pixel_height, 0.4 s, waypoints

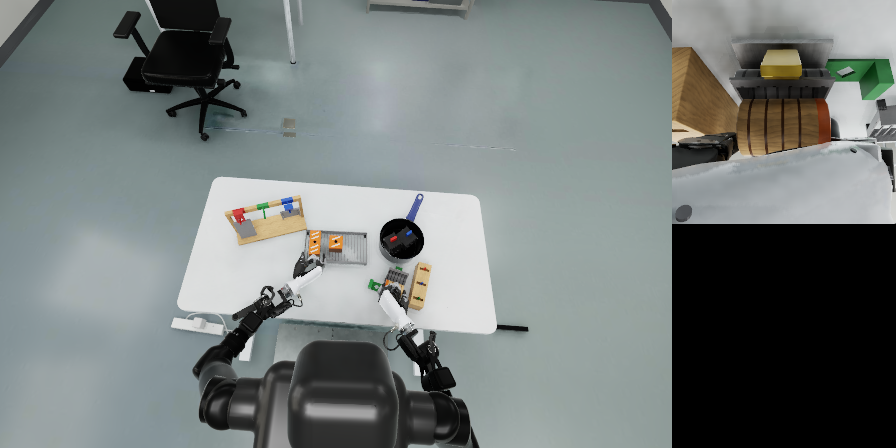R 231 1128 287, 26 67 69, -94 0 35, 66, tips -52 94 196, -53 191 182, -63 128 153, -84 130 144, -104 131 134. L -66 1110 411, 5 41 91, 100 0 -5, 65, tips 39 110 194, 40 195 190, 56 130 159, 76 134 150, 96 137 141. Camera 1147, 2 90 43, 100 -2 0

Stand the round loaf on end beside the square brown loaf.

R395287035501500500455t500499500i500500500 L313254037500500500504t500500500i500500500
